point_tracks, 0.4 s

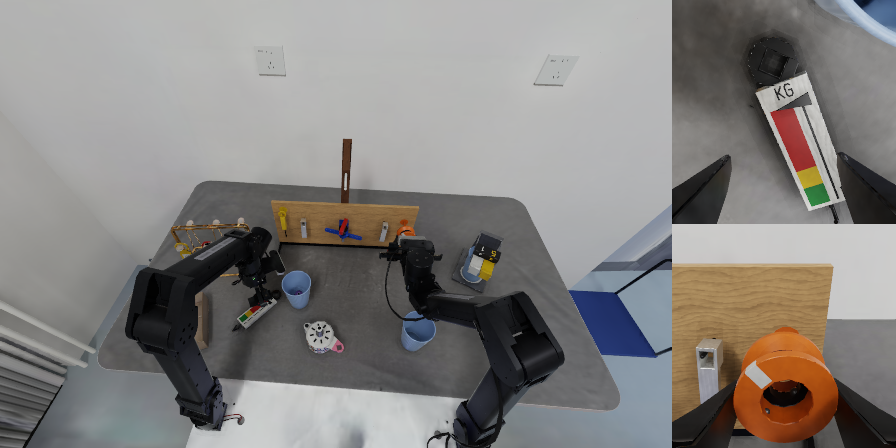R 214 46 879, 6 -59 80, 100 5 -4, 53. L -232 208 858, -4 67 74, 46 67 -59, 64. Camera 845, 1 -67 -75
0: (412.6, 267.3, 0.783)
1: (394.5, 238.5, 0.881)
2: (418.8, 239.8, 0.878)
10: (250.6, 271.8, 0.769)
11: (262.0, 306.1, 0.833)
12: (253.5, 283.0, 0.882)

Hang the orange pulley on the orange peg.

0: (410.1, 258.0, 0.814)
1: (395.5, 231.4, 0.913)
2: (415.5, 232.7, 0.909)
10: (237.2, 286.5, 0.741)
11: (260.2, 314.0, 0.817)
12: (243.2, 294.6, 0.856)
